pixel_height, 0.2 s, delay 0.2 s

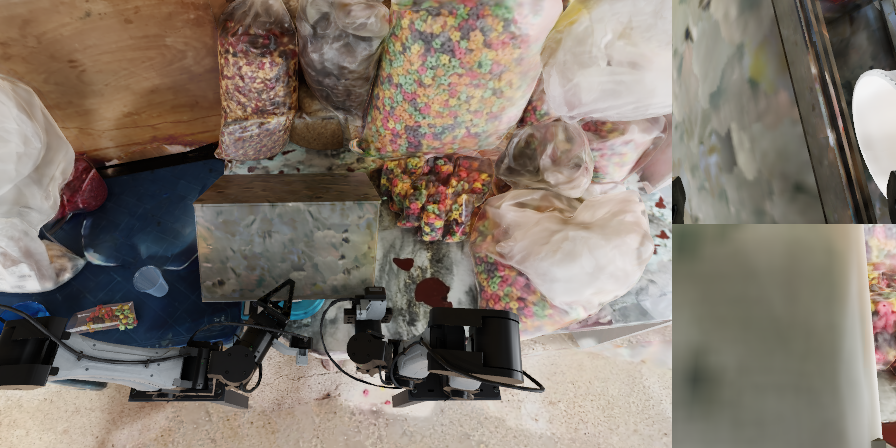R 84 825 296, -2 4 100, 100 -2 2, 20. L -85 754 241, 46 9 88, -21 98 1, 97. Camera 943, 2 88 47, 100 -2 0

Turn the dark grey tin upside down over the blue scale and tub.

R366282112499499501480 L286294188500500500501
